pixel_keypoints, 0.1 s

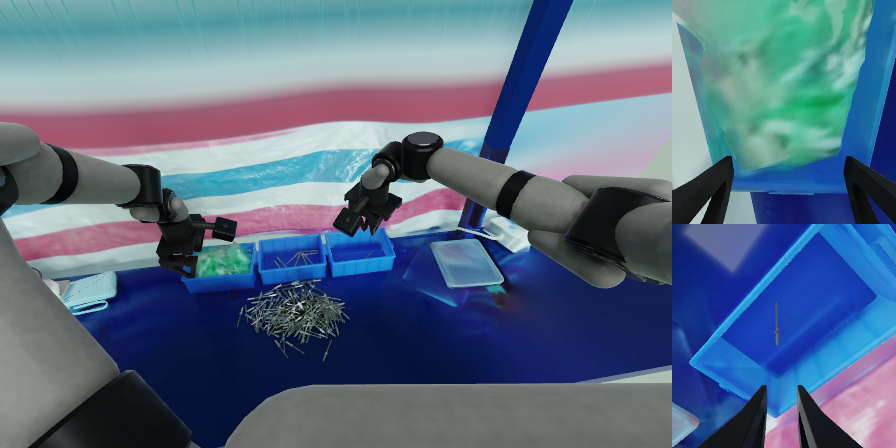R 74 10 727, 0 70 71, -80 -43 42, 18. L -307 79 715, 0 70 71, 9 71 -70, 69. Base. Camera 618, 0 -70 -71

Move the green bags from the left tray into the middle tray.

R538443500542513498525500502 L341499506355584503364533508
